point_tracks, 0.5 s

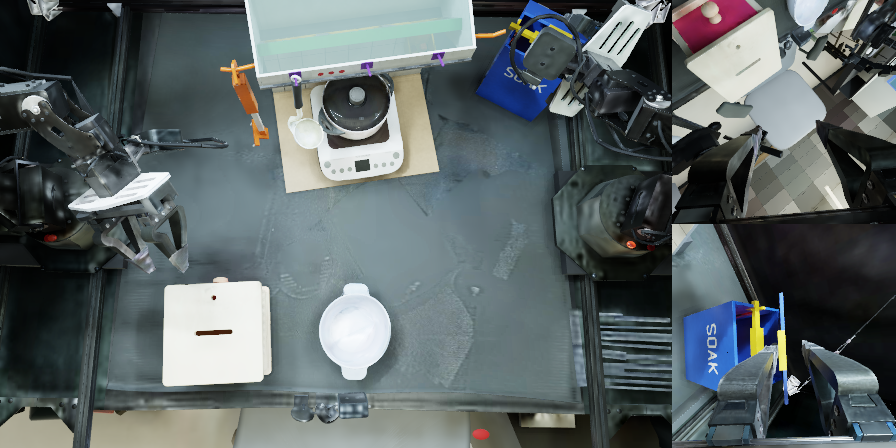R 330 -280 703, -14 -73 67, 32 -67 -67, 23. L -212 48 601, 40 77 50, 83 -7 -55, 54. Camera 870, 0 -20 -98
0: (607.4, 73.2, 0.623)
1: (555.7, 43.2, 0.717)
2: (574.7, 15.3, 0.689)
10: (102.2, 183.7, 0.542)
11: (183.9, 261.8, 0.581)
12: (145.6, 263.6, 0.622)

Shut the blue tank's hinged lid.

0: (573.4, 113.6, 0.667)
1: (544.0, 58.3, 0.737)
2: (559.2, 37.1, 0.700)
10: (102.1, 183.6, 0.541)
11: (184.1, 261.6, 0.580)
12: (145.6, 263.4, 0.622)
